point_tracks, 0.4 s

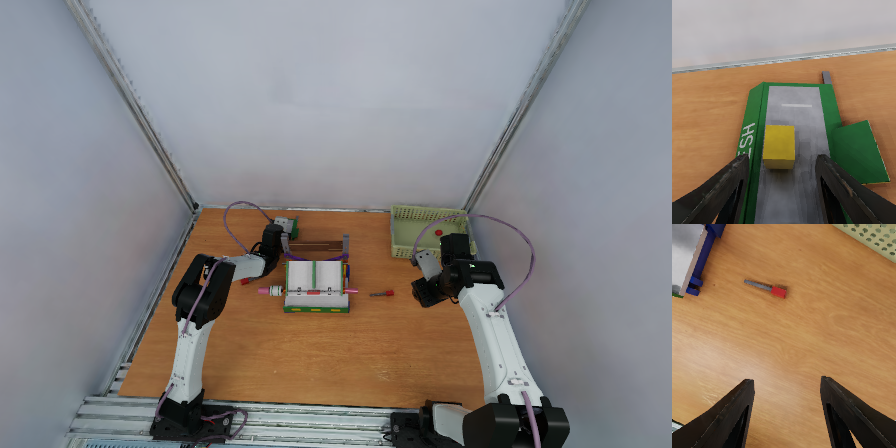R 234 183 751, -14 35 93, 92 -31 25, 45. L -216 40 1079, -2 -36 93, 99 13 8, 46. Camera 895, 0 -63 -77
0: (445.1, 285.3, 0.639)
1: (412.6, 296.4, 0.742)
2: (432.9, 287.5, 0.759)
10: (274.6, 247.9, 0.967)
11: (288.7, 235.4, 1.081)
12: (271.7, 233.2, 1.076)

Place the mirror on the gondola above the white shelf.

0: (445.1, 285.2, 0.639)
1: (412.4, 296.4, 0.742)
2: (433.0, 287.4, 0.759)
10: (275.3, 244.7, 0.980)
11: (289.2, 232.7, 1.095)
12: (272.4, 230.5, 1.090)
